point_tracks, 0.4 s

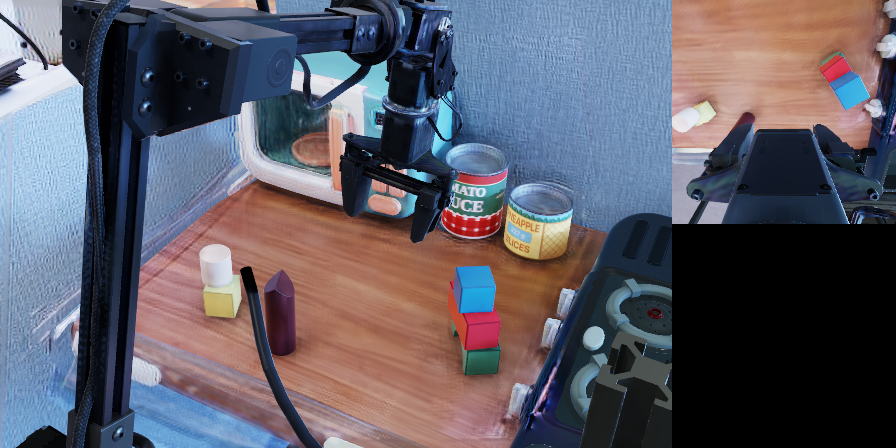R 45 -11 708, -10 85 52, 85 35 -40, 56. Camera 541, 0 -82 -57
0: (411.5, 74.9, 0.645)
1: (350.5, 195.6, 0.723)
2: (431.1, 227.0, 0.693)

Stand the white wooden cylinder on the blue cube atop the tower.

0: (346.1, 71.6, 0.659)
1: (294.6, 192.9, 0.735)
2: (376.4, 217.3, 0.711)
